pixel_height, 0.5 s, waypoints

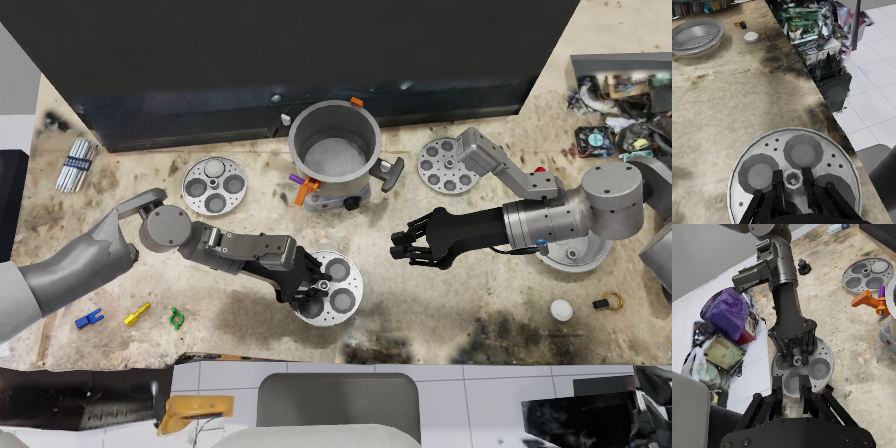R 82 610 192, -90 43 -6, 14 41 90, 16. L -23 749 169, 85 50 -19, -22 0 -97, 18. Camera 849, 0 94 34, 100 0 0

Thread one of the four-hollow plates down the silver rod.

R399245239501500500501 L323288081500500500482
